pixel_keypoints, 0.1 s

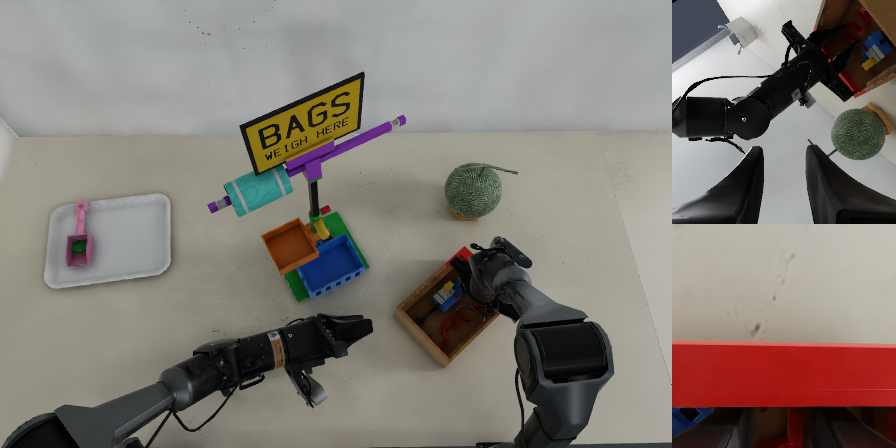R 300 151 1061, 18 37 91, 67 63 -39, 30. L 39 164 830, 91 -17 38, -39 -3 92, 24. Camera 1046, 0 -43 -90

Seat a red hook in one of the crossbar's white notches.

R650586500637599499654621501 L454681500519648497529656503
